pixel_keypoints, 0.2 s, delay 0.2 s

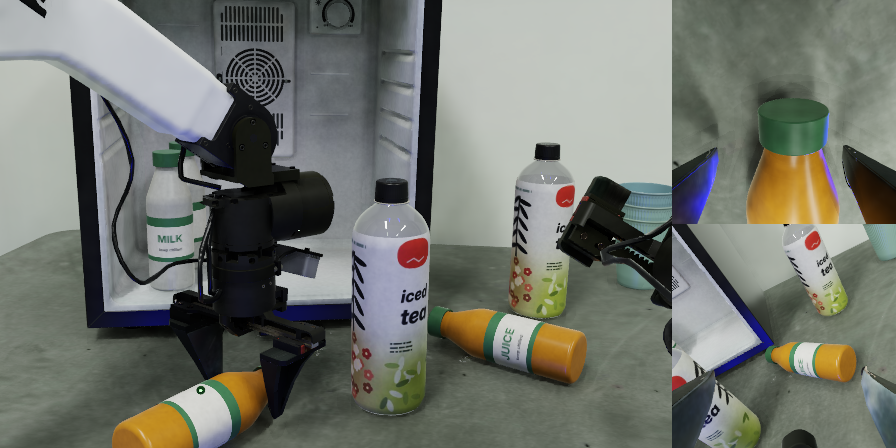R 229 31 566, -11 -2 99, 86 50 11, 88. L -87 160 676, -1 97 23, 80 15 -58, 78. Camera 346, 0 -97 -25

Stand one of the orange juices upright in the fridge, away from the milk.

R872579500 L389585455435798454355748461
